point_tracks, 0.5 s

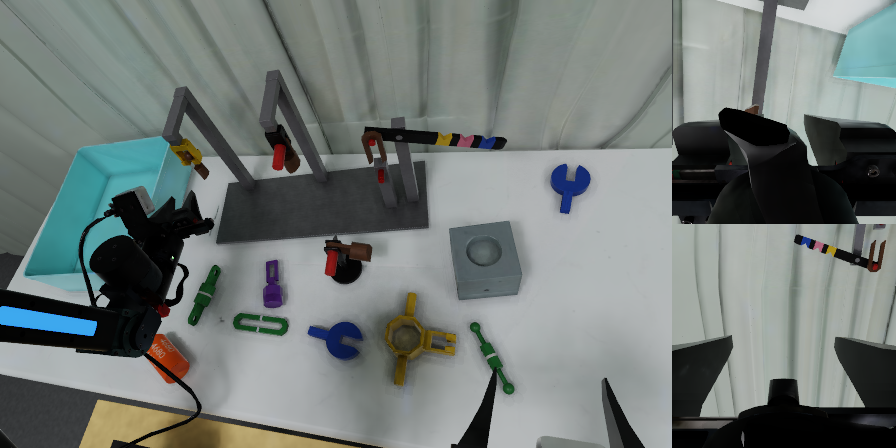R 185 144 386, 18 -85 50, -95 -2 30, 85. L -263 -40 755, 6 -77 63, -91 22 35, 41. Camera 705, -26 -49 -84
0: (557.4, 556.8, 0.326)
1: (616.5, 397.6, 0.370)
2: (484.6, 381.0, 0.402)
10: (159.8, 258.2, 0.678)
11: (168.1, 204.7, 0.765)
12: (196.1, 196.3, 0.744)

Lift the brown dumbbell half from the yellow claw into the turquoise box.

0: (557.4, 556.8, 0.326)
1: (616.6, 397.6, 0.370)
2: (484.6, 381.0, 0.402)
10: (173.7, 262.0, 0.673)
11: (175.5, 200.3, 0.745)
12: (207.4, 195.3, 0.728)
